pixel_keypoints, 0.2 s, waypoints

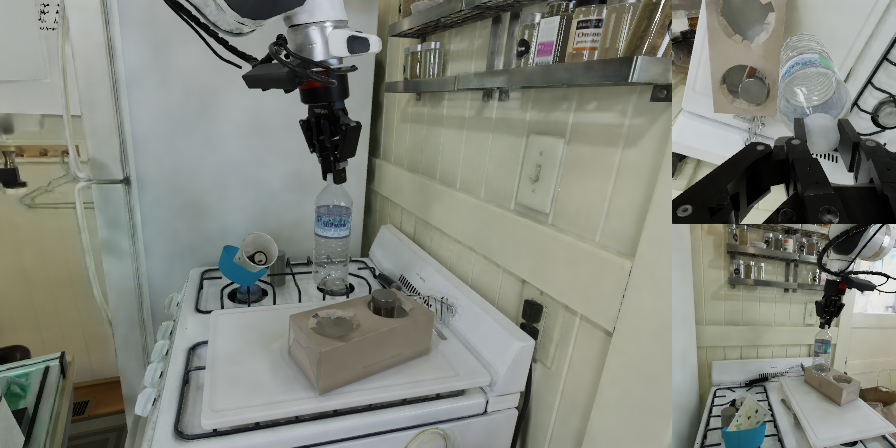R -3 -81 627, 11 91 39, -57 -27 78, 27. Camera 451, 4 -95 -30

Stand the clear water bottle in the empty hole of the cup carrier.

R486306377501436409493432379
